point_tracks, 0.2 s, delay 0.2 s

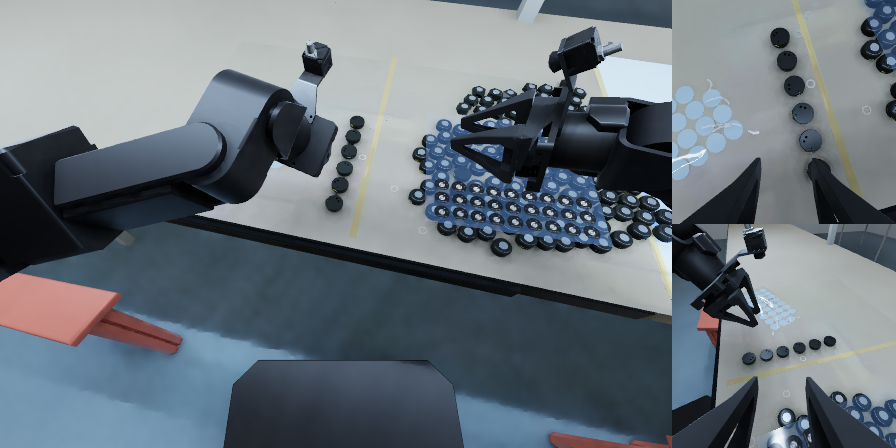R 159 -110 364, -82 -23 52, 49 -76 43, 38. L -33 -107 439, 26 -2 96, 88 41 -23, 39. Base. Camera 422, 0 -50 -87
0: (590.5, 142.6, 0.302)
1: (458.8, 148.9, 0.352)
2: (472.9, 119.3, 0.377)
10: (276.5, 127.6, 0.324)
11: (331.3, 158.2, 0.433)
12: (296.7, 144.0, 0.446)
base: (0.000, 0.000, 0.000)

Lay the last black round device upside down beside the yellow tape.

0: (590.3, 142.8, 0.302)
1: (458.6, 149.4, 0.352)
2: (473.0, 119.2, 0.377)
10: (274.9, 129.3, 0.322)
11: (331.0, 160.9, 0.431)
12: (295.7, 146.3, 0.445)
base: (0.000, 0.000, 0.001)
